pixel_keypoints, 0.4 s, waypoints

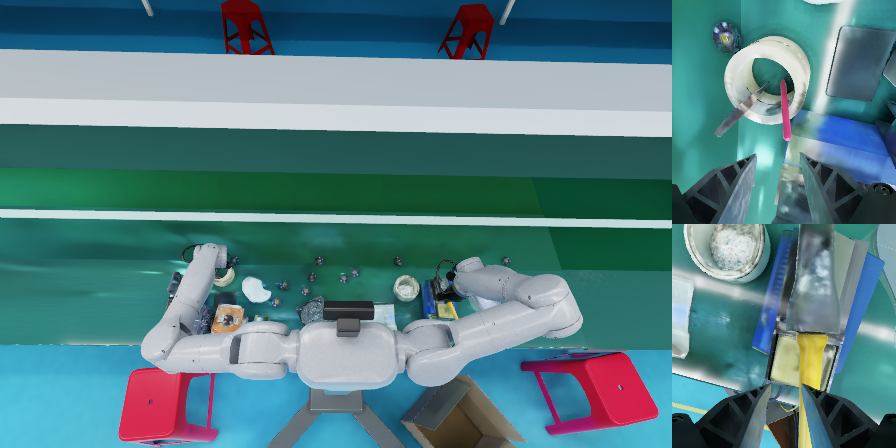R 419 288 1267, -3 52 86, 97 -20 16, 19. L -502 185 1332, -35 30 89, 9 95 -28, 30. Camera 1436, 2 -48 -88

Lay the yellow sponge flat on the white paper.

R628603488610621490624619488 L374561500373581499373559501
